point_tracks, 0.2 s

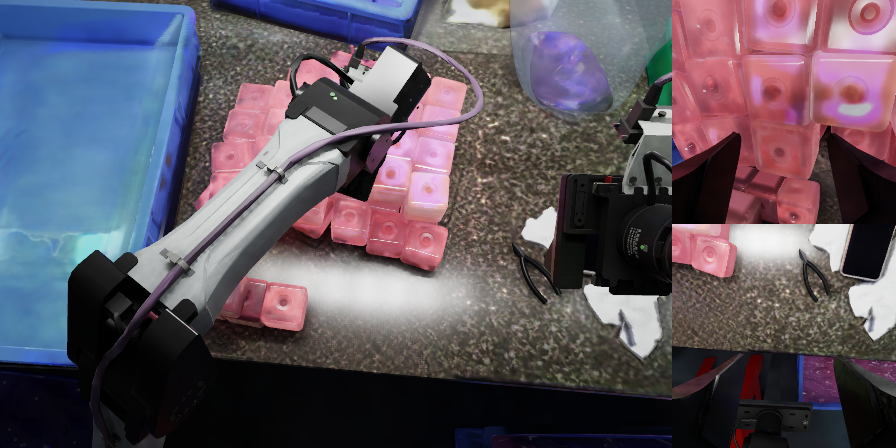R 258 34 479, 1 -14 99, 100 1 -1, 72. L -28 -71 655, -20 -15 97, 92 31 24, 71. Camera 705, 0 -39 -92
0: (672.0, 290.7, 0.360)
1: (544.1, 256.4, 0.479)
2: (635.3, 257.7, 0.479)
10: (333.3, 177.8, 0.539)
11: (346.1, 183.6, 0.666)
12: (285.2, 161.3, 0.644)

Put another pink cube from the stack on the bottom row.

0: (672.0, 290.8, 0.361)
1: (544.2, 256.4, 0.479)
2: (635.1, 257.7, 0.479)
10: (331.6, 185.4, 0.550)
11: (345.1, 189.9, 0.677)
12: (285.0, 168.0, 0.655)
